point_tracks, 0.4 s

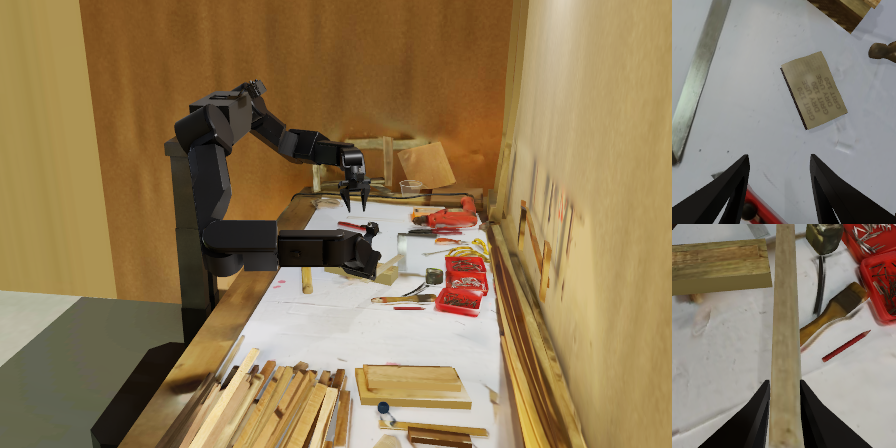R 87 134 1693, 35 53 77, 84 19 -51, 23. L 69 -51 2151, 9 99 -13, -98 7 -18, 46. Camera 807, 0 -94 -34
0: (354.1, 252.6, 1.600)
1: (362.4, 273.3, 1.704)
2: (376.5, 277.0, 1.682)
10: (353.1, 173.2, 2.166)
11: (346.9, 209.2, 2.145)
12: (366.3, 207.9, 2.157)

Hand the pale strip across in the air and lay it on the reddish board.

0: (346.5, 262.0, 1.545)
1: (365.2, 286.0, 1.634)
2: (371.0, 288.5, 1.620)
10: (352.4, 173.7, 2.170)
11: (345.9, 209.5, 2.149)
12: (365.3, 208.4, 2.161)
